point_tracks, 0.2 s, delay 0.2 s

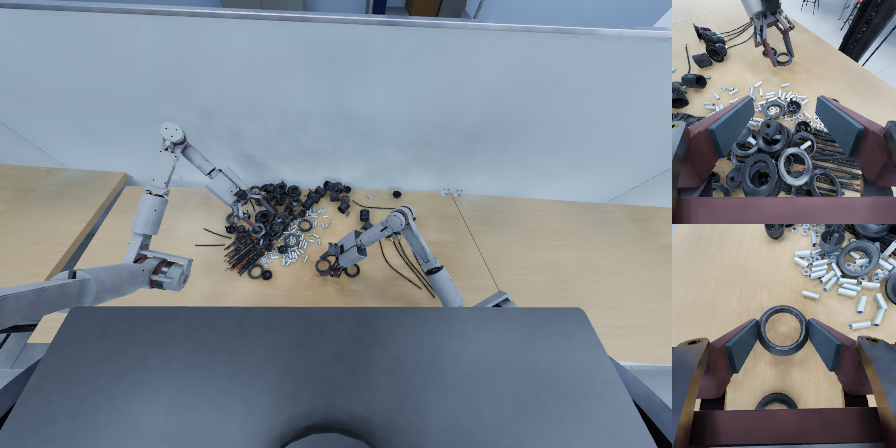R -42 143 733, -59 47 66, -7 -84 54, 54. L -231 -10 702, 64 68 36, -54 73 -42, 67. Base. Head 0 60. Camera 744, 1 -50 -87
0: (345.5, 252.4, 0.654)
1: (324.2, 276.3, 0.713)
2: (323.3, 255.7, 0.753)
10: (235.9, 194.1, 0.659)
11: (256.2, 230.7, 0.683)
12: (274.2, 211.5, 0.720)
base: (0.000, 0.000, 0.000)
head: (0.000, 1.047)

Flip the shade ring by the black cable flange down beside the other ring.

0: (344.9, 254.6, 0.666)
1: (324.4, 271.9, 0.738)
2: (323.5, 262.7, 0.754)
10: (235.9, 194.0, 0.659)
11: (256.1, 230.8, 0.683)
12: (274.3, 211.3, 0.721)
